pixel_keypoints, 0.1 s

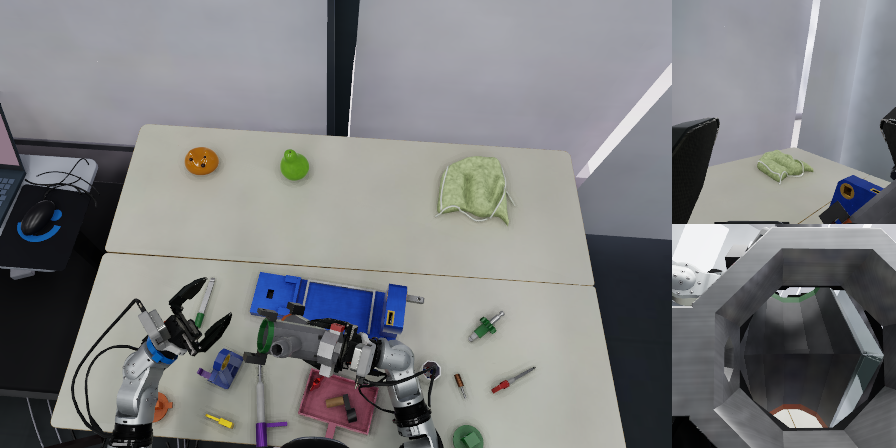R -49 205 868, -94 -25 -24, 25 -97 4, 56. L -207 128 835, 72 -70 -3, 61 64 -47, 81. Camera 1109, 0 -47 -88

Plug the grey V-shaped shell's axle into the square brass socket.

R538688504473669537480644527 L329685500395647499364579501
